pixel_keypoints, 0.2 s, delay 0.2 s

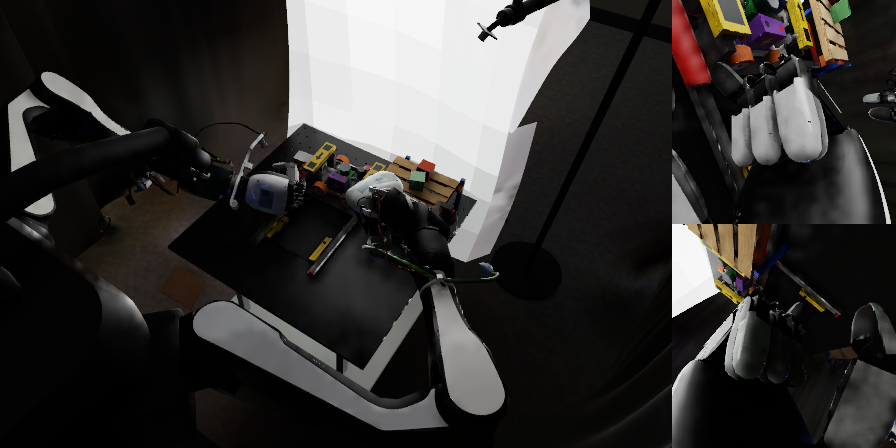R 70 28 976, -33 67 66, 27 74 -62, 51, tips 35 108 72, 37 34 78, 23 74 6, 39 72 -7, 54 70 -19. L -97 -99 1200, 32 10 94, 85 41 -33, 27, tips 36 -101 74, 36 -47 76, 19 -74 13, 34 -73 -1, 49 -73 -14. Camera 899, 0 -64 -77

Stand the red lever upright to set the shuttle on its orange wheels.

R564454500532500502544546498t500499500i500500500 L435420501465441502451430500t500501500i500500500l500500500
